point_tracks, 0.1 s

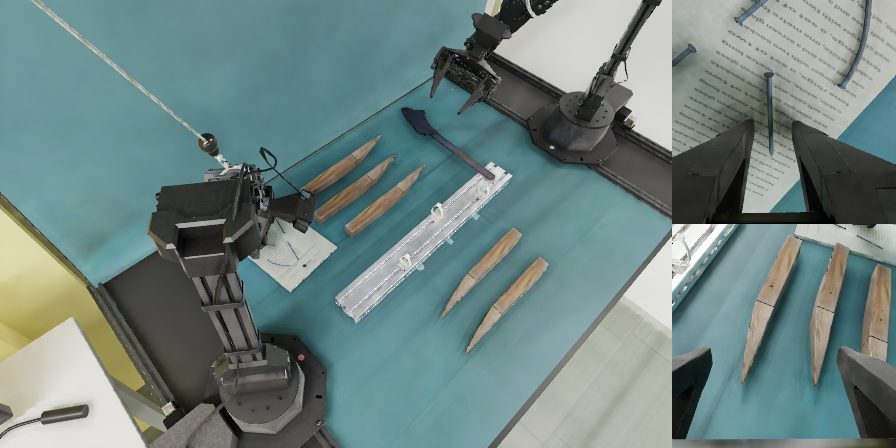R 245 -270 959, -55 82 -18, -84 -54 11, 65. L -157 37 908, 0 58 82, -12 81 -57, 19. Camera 792, 0 -56 -83
0: (474.3, 60.1, 0.980)
1: (464.2, 110.9, 0.955)
2: (430.9, 91.4, 0.964)
10: (251.4, 206.5, 0.810)
11: (258.4, 249.6, 0.897)
12: (262.5, 234.0, 0.919)

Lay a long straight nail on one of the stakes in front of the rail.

0: (474.3, 60.1, 0.980)
1: (464.3, 111.0, 0.954)
2: (430.7, 91.3, 0.964)
10: (254.4, 207.8, 0.814)
11: (260.7, 250.7, 0.901)
12: (265.0, 234.6, 0.924)
